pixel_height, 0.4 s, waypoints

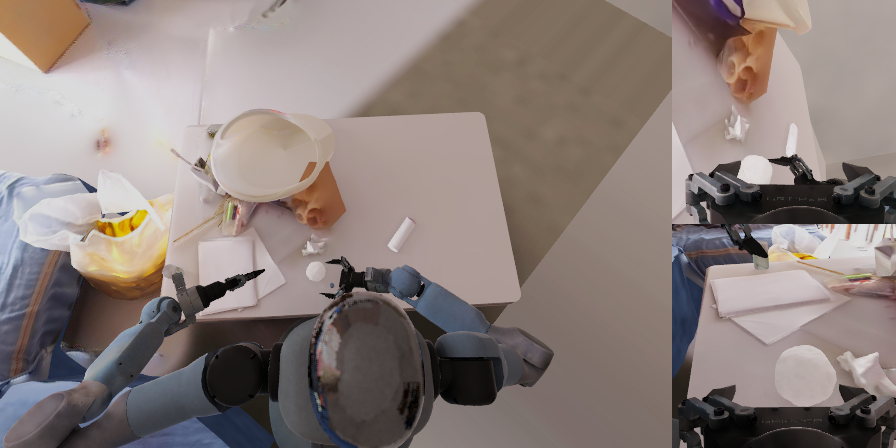R -43 1174 218, -84 52 14, 16 0 99, 103. L -224 1053 218, 84 28 47, 38 -92 -13, 103. Camera 1218, 0 94 33, 100 0 0

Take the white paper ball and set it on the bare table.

R335278086500500500499 L262271164500500500500
